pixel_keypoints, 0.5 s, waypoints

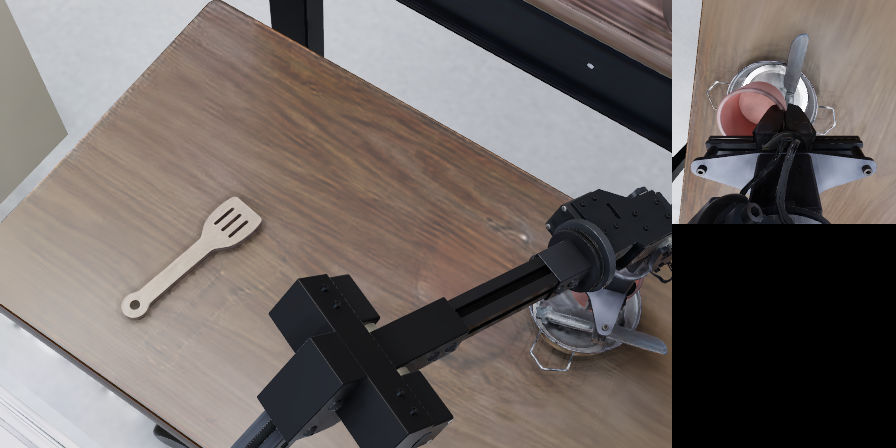R 222 61 888, 2 39 92, -30 88 -36, 6. Camera 904, 0 -44 -90

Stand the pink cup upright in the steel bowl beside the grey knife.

R797528505767588503761620506
